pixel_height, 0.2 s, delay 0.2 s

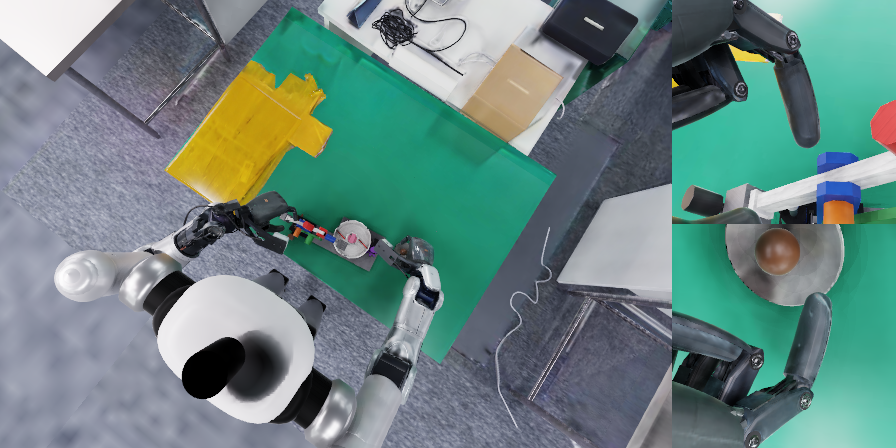R 221 1068 57, -27 96 6, 50 9 86, 34, tips 78 128 64, 55 133 144, 33 96 74, 11 104 76, -12 113 68. L -138 936 125, 43 86 -28, -81 24 -53, 35, tips 49 -125 92, 3 -138 150, -10 -96 73, -31 -98 75, -50 -97 68. Camera 1117, 1 99 13, 100 -1 0

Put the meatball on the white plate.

R400249050500500500505t500500500i500500500 L290223205496524505495t499499498i500502499m500500500
